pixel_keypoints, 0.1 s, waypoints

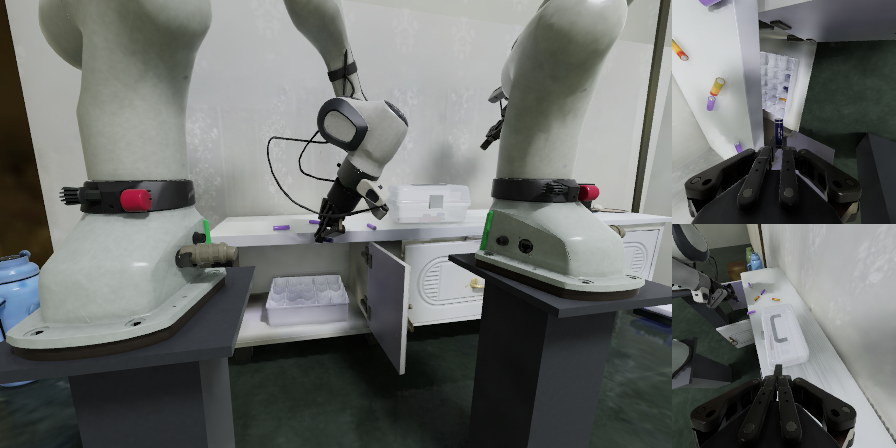R 504 -265 911, -61 76 22, 12 -19 97, 0. L -42 32 713, -46 73 50, 26 65 -72, 13. Camera 498, 0 -98 -19

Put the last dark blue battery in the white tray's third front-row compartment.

R675339500648383505647384494 L498517509476557538477548525
